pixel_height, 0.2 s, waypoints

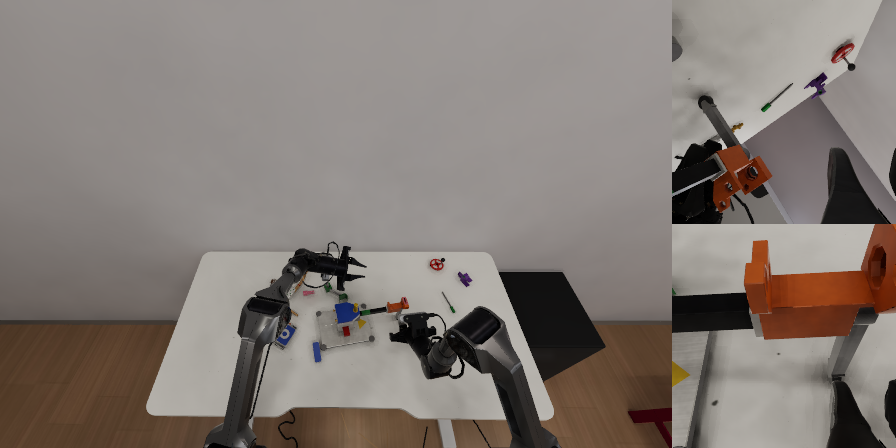R 212 961 421, -15 60 78, 99 5 16, 23. L 73 869 562, 86 48 15, 17 -55 82, 26. Camera 1019, -1 75 67, 100 2 0

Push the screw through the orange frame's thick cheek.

R411326044471510508506 L361271150500500500499
